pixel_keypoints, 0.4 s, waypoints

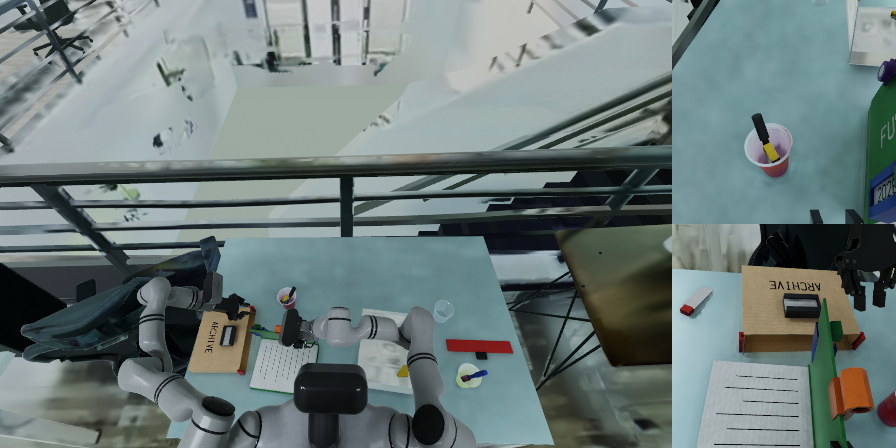R -136 363 1047, -45 37 81, 11 -88 46, 3. L -318 298 1125, 60 34 72, 15 84 -52, 25. Camera 1233, -3 -62 -78

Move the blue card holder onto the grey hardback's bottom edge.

R473660500458669502459662498 L377636485406661477409635481
